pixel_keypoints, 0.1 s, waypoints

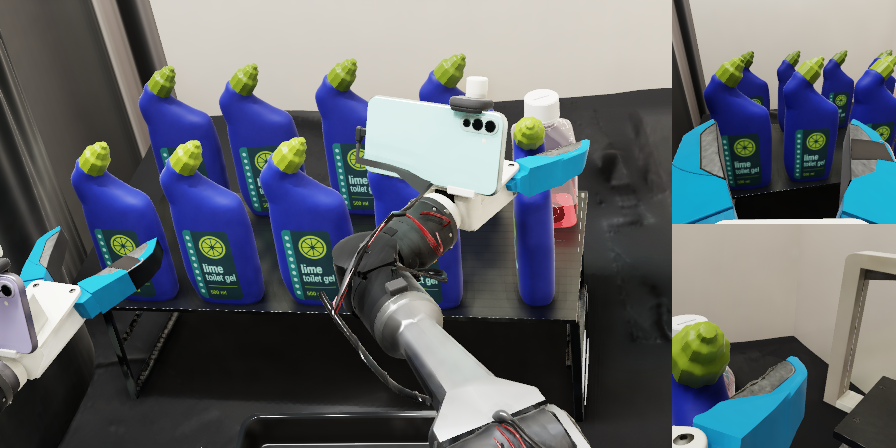R 215 -92 1029, 65 -47 60, 75 28 -60, 111. L -240 17 1007, 36 -59 72, 92 10 -38, 111. Camera 883, -16 -81 -57

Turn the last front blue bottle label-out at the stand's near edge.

R634446500644353501754395498 L208635500324532500226513499
